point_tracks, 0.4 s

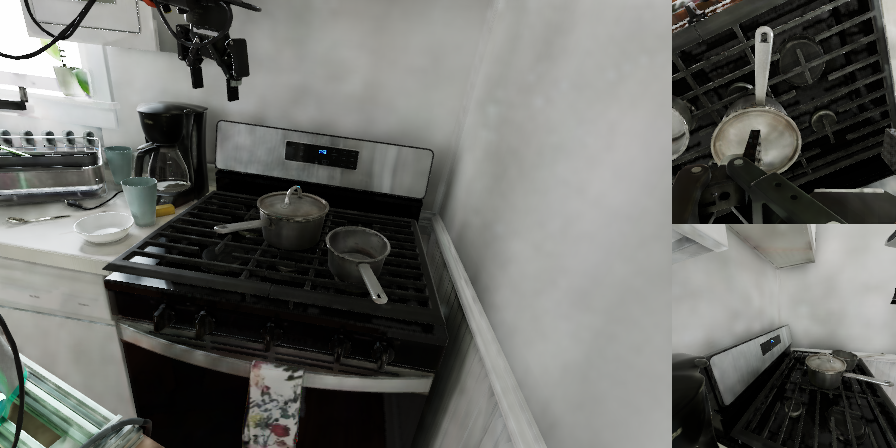R -229 -245 622, -13 80 59, -85 -39 35, 88. Camera 473, 12 -90 -41
0: (209.0, 20.9, 0.551)
1: (236.3, 102.0, 0.603)
2: (195.3, 87.4, 0.641)

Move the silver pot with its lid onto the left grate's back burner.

0: (215.0, 48.3, 0.574)
1: (237.7, 121.9, 0.630)
2: (208.6, 111.4, 0.660)
